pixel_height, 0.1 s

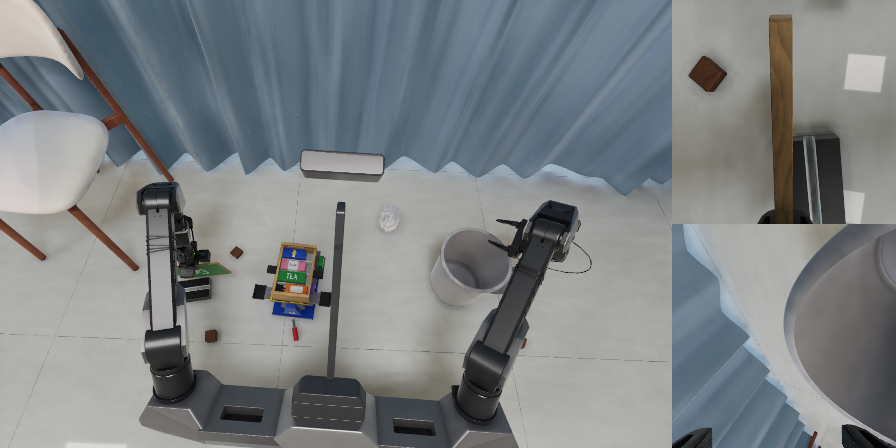R 524 966 519, -60 52 61, -33 54 -78, 65. L -453 1099 448, -9 99 7, 8 8 -99, 6. Camera 1284, 2 87 49, 100 -2 0

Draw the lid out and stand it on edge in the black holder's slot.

R506235316497507495501 L187271174495495507494
